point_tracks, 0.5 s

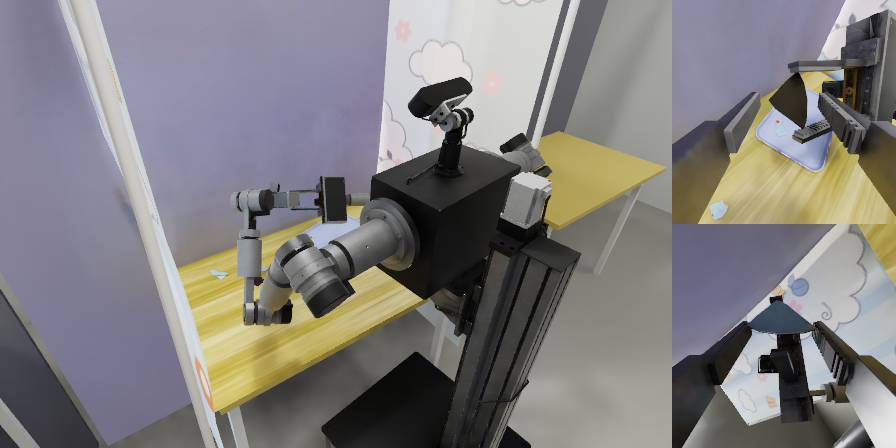R -137 -78 1332, -95 3 -31, 6 99 -10, 51. L -156 -80 1321, 30 -8 95, 95 -2 -30, 47. Camera 940, 0 -83 -56
0: (329.2, 200.1, 1.370)
1: (293.9, 189.9, 1.336)
2: (295.0, 211.0, 1.328)
10: (271.7, 200.4, 1.207)
11: (297.7, 199.2, 1.311)
12: (278.9, 199.9, 1.331)

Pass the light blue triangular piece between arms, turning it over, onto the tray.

0: (330.0, 204.9, 1.379)
1: (294.2, 200.5, 1.347)
2: (296.5, 218.2, 1.353)
10: (271.7, 200.3, 1.207)
11: (297.5, 199.1, 1.311)
12: (279.0, 199.8, 1.331)
